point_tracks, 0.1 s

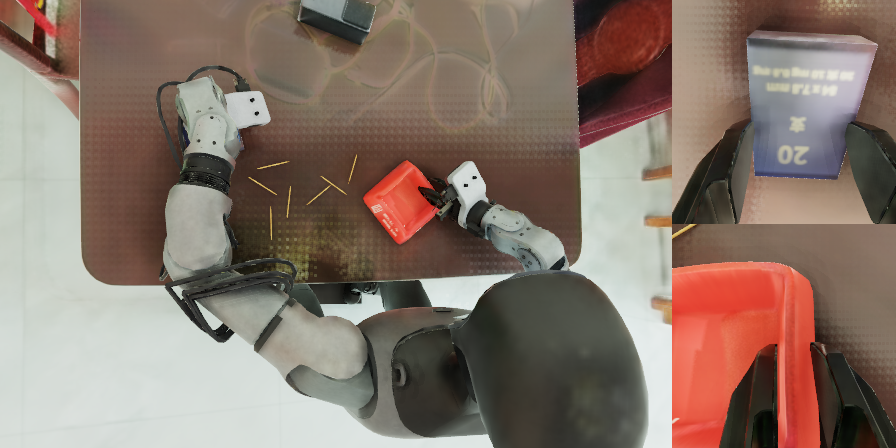R 168 -69 755, -62 -48 62, 74 -61 27, 17. L -206 -144 680, -22 4 98, 32 95 3, 50. Camera 728, 20 -5 -98
0: (482.7, 217.0, 0.681)
1: (420.7, 192.4, 0.750)
2: (434.3, 180.8, 0.760)
10: (204.2, 115.0, 0.563)
11: (218.1, 157.0, 0.681)
12: (204.1, 116.4, 0.678)

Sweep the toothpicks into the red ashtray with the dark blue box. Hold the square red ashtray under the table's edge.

0: (484.4, 216.8, 0.677)
1: (423.2, 191.0, 0.748)
2: (434.3, 181.6, 0.756)
10: (204.7, 114.4, 0.562)
11: (218.0, 154.9, 0.679)
12: (205.8, 119.1, 0.678)
